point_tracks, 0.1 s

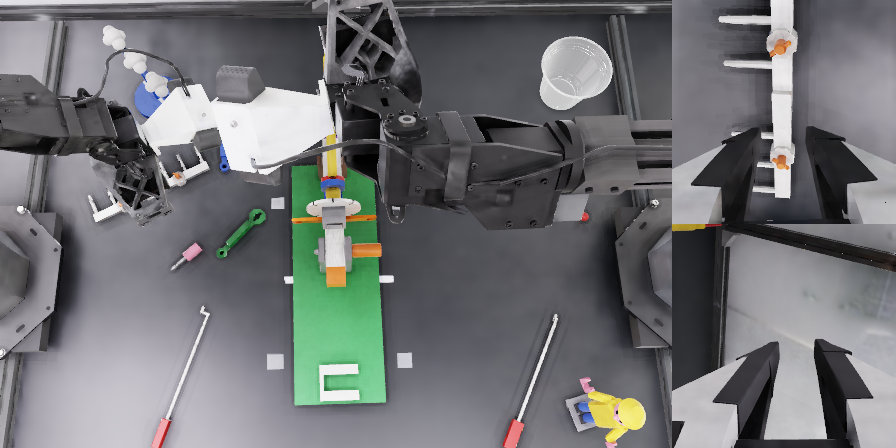R 19 -166 530, -14 -61 78, -17 -77 -62, 19. L -257 -55 791, -6 20 98, 46 87 -15, 25. Camera 800, -1 -29 -96
0: (385.0, 96.1, 0.436)
1: (361.2, 57.5, 0.543)
2: (354.6, 15.0, 0.518)
10: (113.6, 153.7, 0.674)
11: (148.5, 196.8, 0.788)
12: (134.4, 167.4, 0.794)

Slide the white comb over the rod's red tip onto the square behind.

0: (385.2, 95.9, 0.437)
1: (361.4, 57.8, 0.543)
2: (354.8, 14.6, 0.518)
10: (104.5, 141.8, 0.678)
11: (144.9, 194.1, 0.787)
12: (131.6, 165.3, 0.799)
